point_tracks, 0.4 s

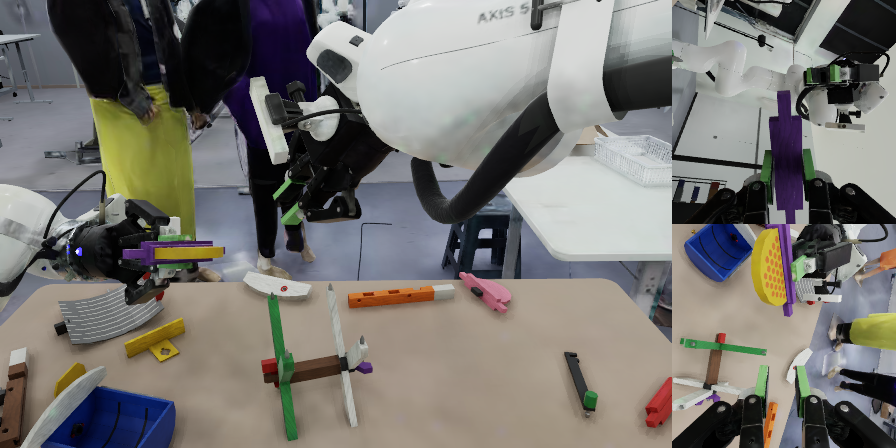R -53 -22 579, -58 52 62, -33 -85 41, 27. L -189 34 600, 85 -2 -53, -1 -100 2, 26. Camera 567, -2 -90 -44
0: (352.6, 140.9, 0.504)
1: (296.2, 222.5, 0.570)
2: (284.5, 188.7, 0.589)
10: (117.6, 251.2, 0.664)
11: (179.0, 232.9, 0.601)
12: (179.1, 271.2, 0.600)

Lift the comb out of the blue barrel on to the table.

0: (333.7, 142.1, 0.479)
1: (263.8, 216.4, 0.543)
2: (253.4, 178.4, 0.557)
10: (130.4, 256.2, 0.672)
11: (185.6, 232.3, 0.605)
12: (187.4, 248.6, 0.602)
